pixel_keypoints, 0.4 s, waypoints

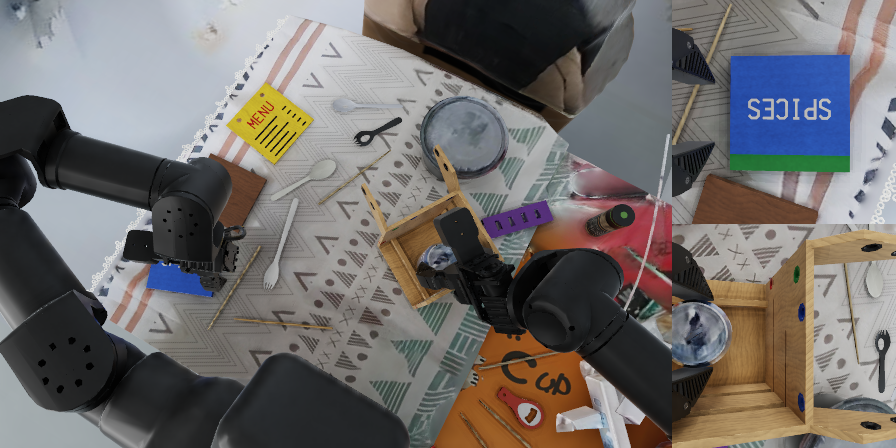R 193 66 946, -16 -10 98, 88 -46 10, 64. L -218 75 990, 0 22 98, 14 -97 22, 55. Camera 1035, 0 -21 -98

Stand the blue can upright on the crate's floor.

R632573498594564500616545497 L372543500391528500383589499
